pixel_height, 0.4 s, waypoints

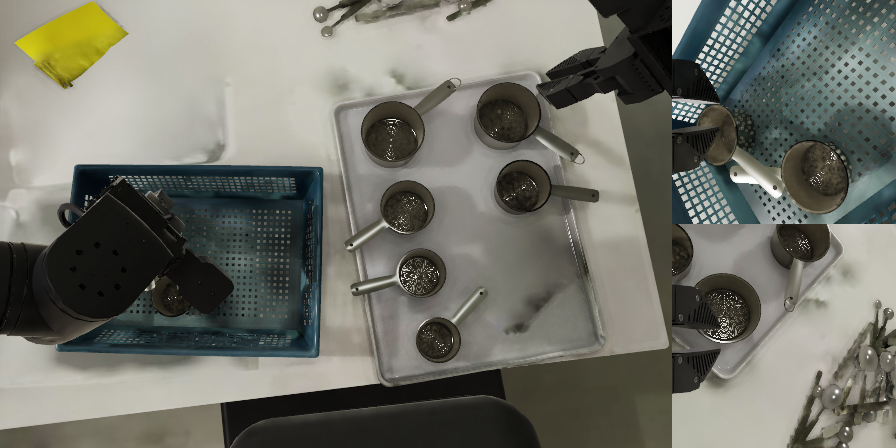R 254 753 330, -35 92 21, 62 6 78, 19. L -288 795 172, -30 89 34, -72 2 -69, 23. Camera 862, -4 98 19, 100 4 0

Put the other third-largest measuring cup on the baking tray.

R554084109500500500501 L154219053503524520501
